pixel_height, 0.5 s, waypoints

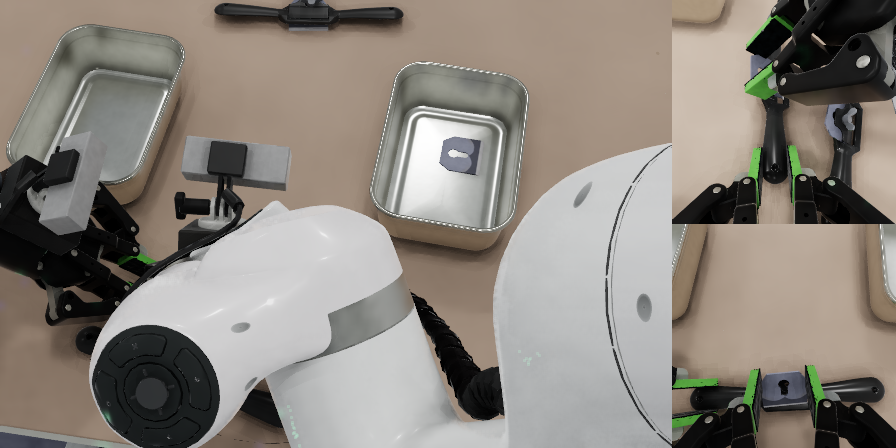R -78 703 409, 4 76 65, 100 0 -7, 43. L -165 735 406, 70 71 -5, -7 0 -100, 26. Camera 752, 0 84 54, 100 0 0

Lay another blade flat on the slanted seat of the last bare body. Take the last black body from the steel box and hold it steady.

R251270041500503500482 L153288017500500500482
